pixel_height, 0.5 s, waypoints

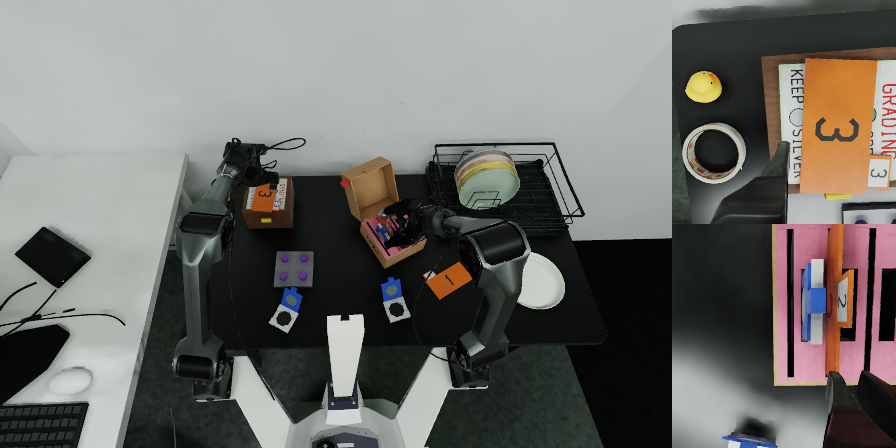R 178 967 519, -13 96 24, 88 1 47, 12. L -241 922 681, 1 97 24, 100 1 -7, 79. Camera 1078, -1 86 51, 100 1 0

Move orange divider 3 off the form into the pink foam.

R401241111500500500499 L264193113499501500501
